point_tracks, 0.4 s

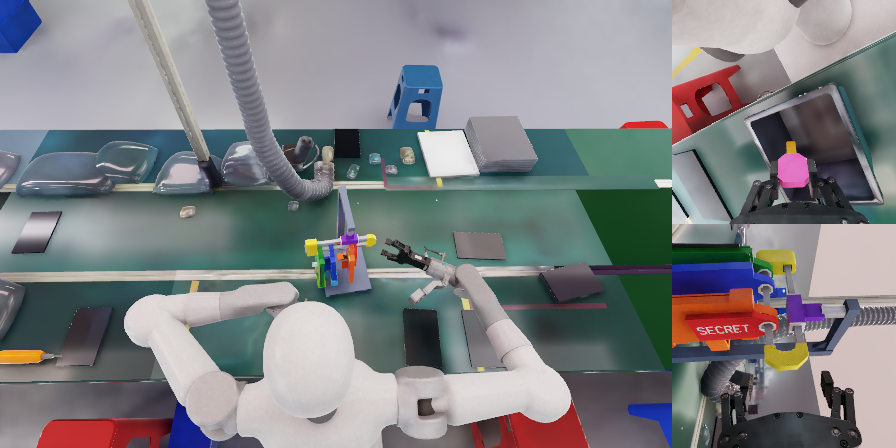R 164 77 1124, -91 -38 16, 6 -50 -86, 70. L -49 384 1132, 37 68 63, -81 -10 57, 27. Camera 1244, 2 -55 -84
0: (423.9, 263.5, 1.104)
1: (385.4, 254.4, 1.162)
2: (390.6, 241.7, 1.085)
10: (304.7, 325.7, 1.056)
11: (314.8, 342.5, 1.146)
12: (326.5, 346.8, 1.119)

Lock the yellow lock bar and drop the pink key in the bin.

0: (424.0, 263.5, 1.104)
1: (385.4, 254.4, 1.163)
2: (390.6, 241.7, 1.085)
10: (307.1, 332.4, 1.085)
11: (319.8, 350.0, 1.166)
12: (324.7, 351.8, 1.154)
